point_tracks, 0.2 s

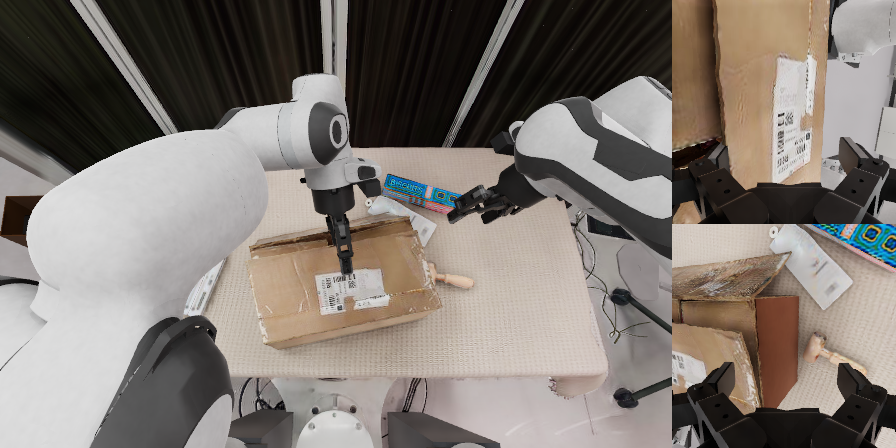R 256 -11 683, -42 44 80, 89 1 46, 85. L 14 69 687, 14 92 37, 14 35 -92, 85. Camera 862, 0 -40 -92
0: (520.8, 186.0, 0.588)
1: (448.7, 218.0, 0.659)
2: (487.9, 218.9, 0.707)
10: (334.2, 201.6, 0.643)
11: (347.6, 272.9, 0.639)
12: (339.0, 248.5, 0.736)

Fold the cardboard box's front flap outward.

0: (520.9, 186.0, 0.587)
1: (448.7, 218.0, 0.659)
2: (487.9, 218.9, 0.707)
10: (334.5, 197.3, 0.608)
11: (348.8, 272.7, 0.603)
12: (339.6, 247.3, 0.701)
